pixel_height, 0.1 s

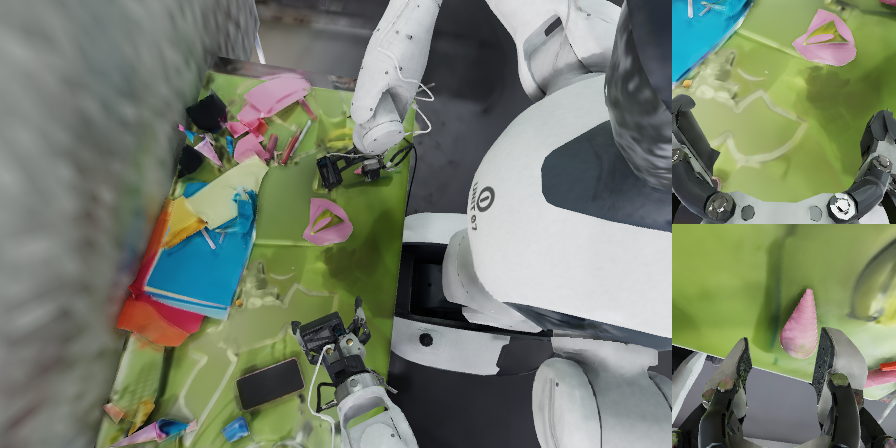R 72 801 360, -2 100 3, -33 -3 94, 51. L -22 689 11, -35 50 80, 92 0 40, 119. Camera 869, 0 97 26, 100 0 0

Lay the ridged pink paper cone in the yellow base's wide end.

R369165066497507505501 L326311179500500500501
